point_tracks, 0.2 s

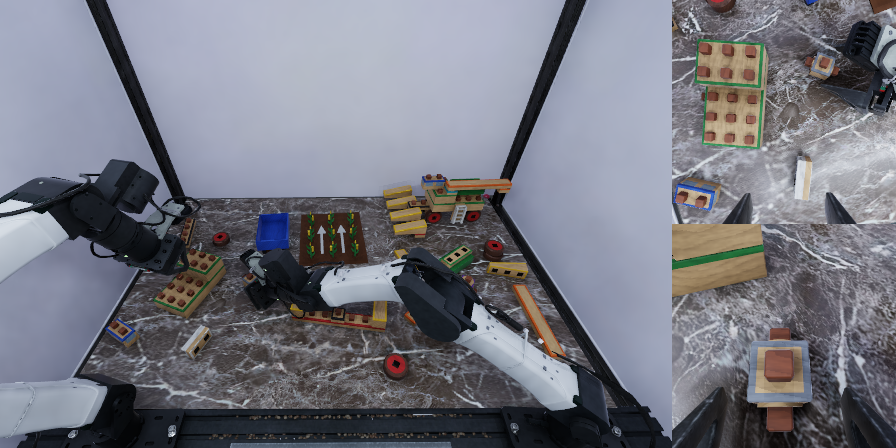R -208 154 805, -68 5 73, 61 -52 60, 65. L -322 80 612, 12 44 89, 96 16 -21, 43. Camera 660, -1 -76 -65
0: (281.7, 287.6, 0.717)
1: (243.9, 293.3, 0.779)
2: (268.7, 272.7, 0.830)
10: (132.1, 240.1, 0.506)
11: (188.4, 267.0, 0.606)
12: (161.5, 261.0, 0.619)

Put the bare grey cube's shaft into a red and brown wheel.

0: (281.2, 286.4, 0.718)
1: (243.7, 293.1, 0.781)
2: (268.3, 272.3, 0.832)
10: (132.2, 240.0, 0.506)
11: (188.6, 266.9, 0.606)
12: (161.4, 260.8, 0.619)
